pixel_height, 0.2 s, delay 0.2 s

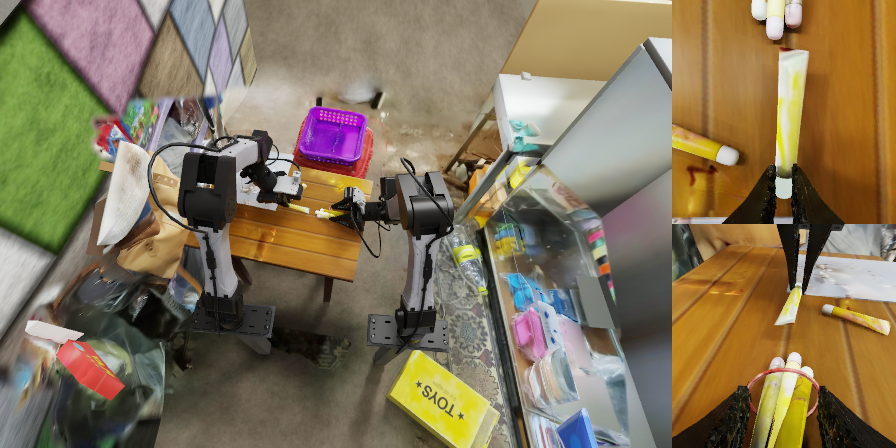R 16 934 523, -97 25 8, 8 1 100, 41. L -130 925 550, 42 90 -11, -23 -2 -97, 11. Camera 949, 2 89 46, 100 -2 0

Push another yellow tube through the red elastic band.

R334213014500500500493 L295204029501491503489
